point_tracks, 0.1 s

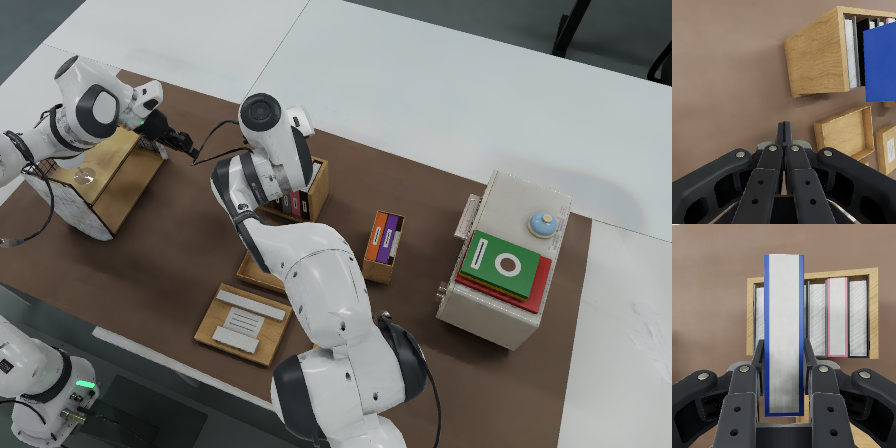R -143 -173 1153, -6 3 100, 91 42 4, 27. L -363 -180 1246, 54 41 73, 75 15 -64, 1. Camera 1189, 0 -50 -87
0: (271.7, 141.0, 1.033)
1: (266.3, 146.6, 1.152)
2: (284.6, 155.1, 1.154)
10: (155.9, 127.3, 1.158)
11: (196.4, 153.7, 1.240)
12: (191.8, 153.2, 1.253)

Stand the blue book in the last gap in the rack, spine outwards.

0: (259.9, 134.9, 1.047)
1: (266.8, 145.7, 1.168)
2: (274.5, 148.8, 1.166)
10: (155.9, 127.4, 1.158)
11: (196.5, 153.7, 1.239)
12: (191.8, 153.2, 1.253)
